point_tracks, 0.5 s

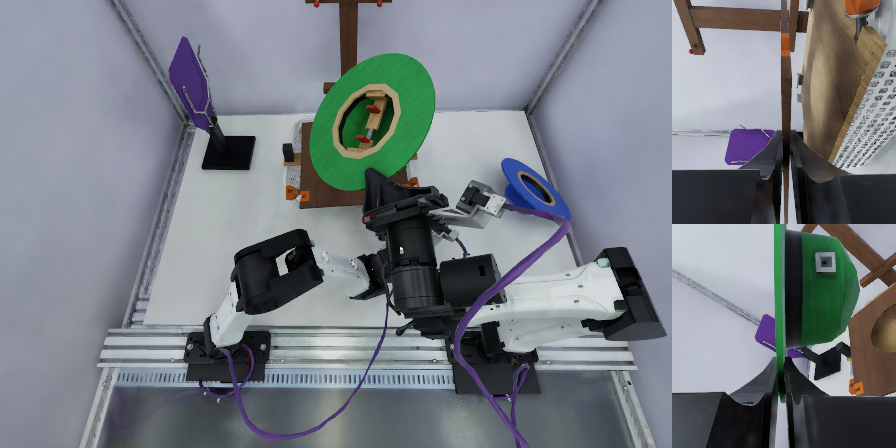R 60 -70 493, -6 -94 32, 60 23 77, 4. L 108 -58 787, 8 -89 45, 9 45 89, 5. Camera 842, -4 -47 -88
0: (385.7, 255.9, 0.454)
1: (372.7, 173.2, 0.484)
2: (381.0, 178.6, 0.502)
10: (381.3, 246.5, 0.733)
11: (382.2, 201.9, 0.798)
12: (382.6, 196.4, 0.776)

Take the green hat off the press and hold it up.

0: (382.6, 257.9, 0.456)
1: (367.8, 174.9, 0.482)
2: (375.3, 178.7, 0.498)
10: (380.6, 251.3, 0.740)
11: (381.1, 206.9, 0.805)
12: (381.9, 202.5, 0.787)
